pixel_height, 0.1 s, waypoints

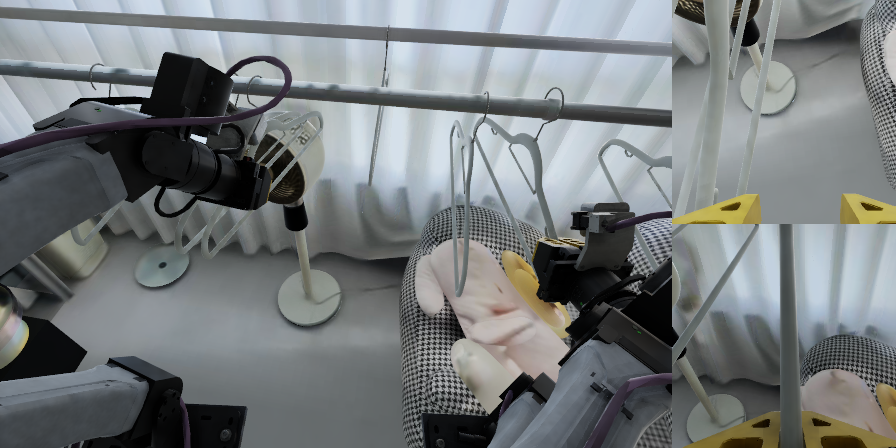R 298 409 326, -4 30 95, 100 1 3, 5. L -136 367 407, 18 76 62, 96 1 -29, 29. Camera 568, -1 74 67, 100 1 0

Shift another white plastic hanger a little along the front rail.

R575241174505518499495 L216186203497518500501
